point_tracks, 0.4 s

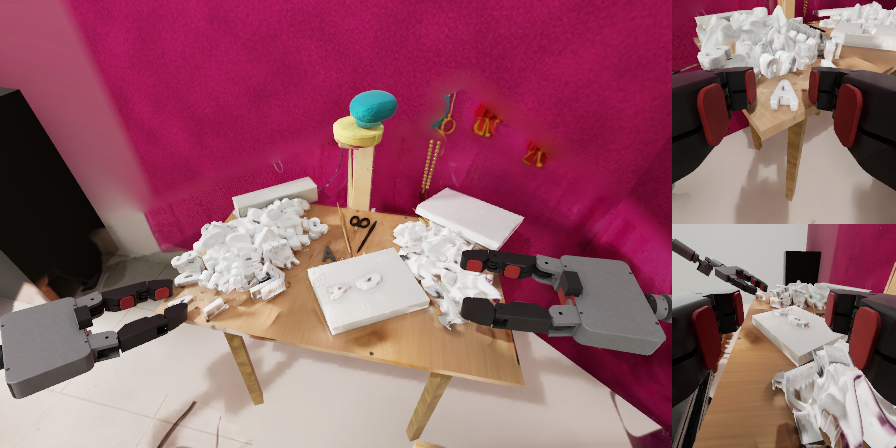R 271 120 654, -95 -9 29, 28 -63 73, 106. L -387 182 765, 72 -19 67, 65 52 -55, 75. Base. Camera 668, 0 -76 -65
0: (535.1, 291.6, 0.619)
1: (469.4, 308.2, 0.608)
2: (468.0, 260.9, 0.700)
10: (114.7, 319.5, 0.684)
11: (181.7, 313.6, 0.739)
12: (166.8, 287.4, 0.791)
base: (0.000, 0.000, 0.000)

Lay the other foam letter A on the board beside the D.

0: (535.2, 291.6, 0.619)
1: (469.4, 308.1, 0.608)
2: (468.0, 260.9, 0.699)
10: (115.4, 320.7, 0.687)
11: (180.8, 312.4, 0.746)
12: (168.4, 290.6, 0.790)
